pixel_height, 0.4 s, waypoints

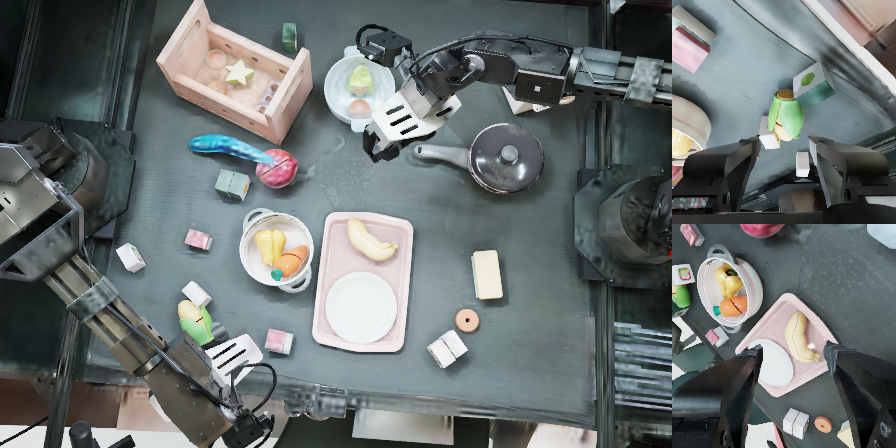R 70 767 264, -45 87 -21, 71 49 51, 46. L -193 855 6, -26 88 39, -83 0 -56, 45. Camera 939, 1 98 21, 100 -1 0

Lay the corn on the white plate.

R380153172500500500501 L200338079498492499498
